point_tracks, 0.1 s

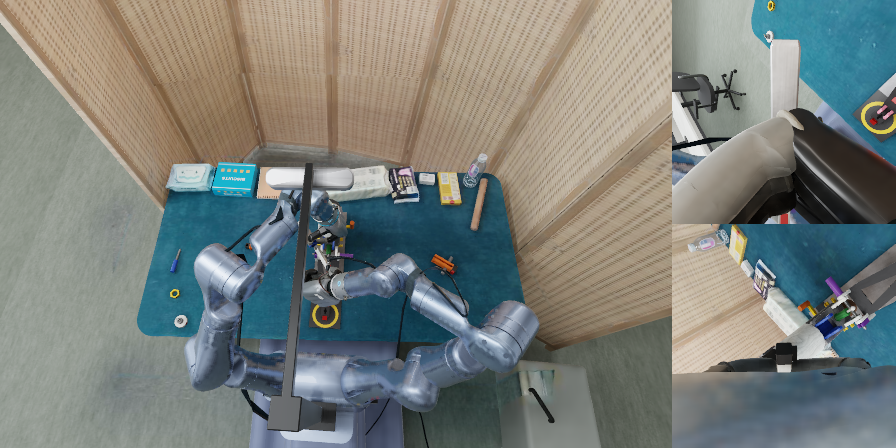R -14 126 971, 30 -37 88, -63 62 47, 11, tips -8 105 111, -23 113 142, -29 85 92, -45 83 82, -60 78 70. L -63 52 1012, -62 63 47, 61 2 79, 18, tips -3 95 111, 16 112 142, 19 65 66, 34 65 59, 50 71 53. Camera 1322, 0 -46 -89
0: (314.7, 296.9, 0.865)
1: (334.3, 268.8, 0.964)
2: (327.0, 275.4, 0.978)
3: (-0.008, 0.105, 0.111)
4: (-0.023, 0.113, 0.142)
5: (-0.029, 0.085, 0.092)
6: (-0.045, 0.083, 0.082)
7: (-0.060, 0.078, 0.070)
10: (340.4, 214.9, 0.956)
11: (317.3, 242.8, 1.027)
12: (308.0, 243.1, 0.997)
13: (-0.003, 0.095, 0.111)
14: (0.016, 0.112, 0.142)
15: (0.019, 0.065, 0.066)
16: (0.034, 0.065, 0.059)
17: (0.050, 0.071, 0.053)

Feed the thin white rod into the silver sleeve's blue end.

0: (314.1, 297.2, 0.867)
1: (332.7, 269.8, 0.967)
2: (328.2, 274.2, 0.977)
10: (340.4, 215.0, 0.956)
11: (315.1, 242.8, 1.020)
12: (310.3, 243.0, 1.004)
14: (0.016, 0.111, 0.141)
